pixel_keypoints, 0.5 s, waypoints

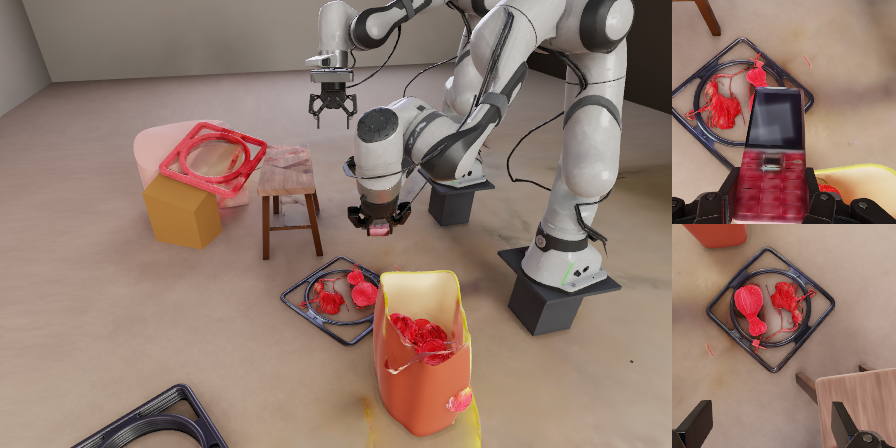R -9 -298 1252, -1 95 30, -100 -1 2, 88. L 104 13 953, 11 51 86, 99 -8 -8, 49. Camera 935, 0 -84 -54

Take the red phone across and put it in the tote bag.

R497299500515359500478359500 L586541381592587383578589381
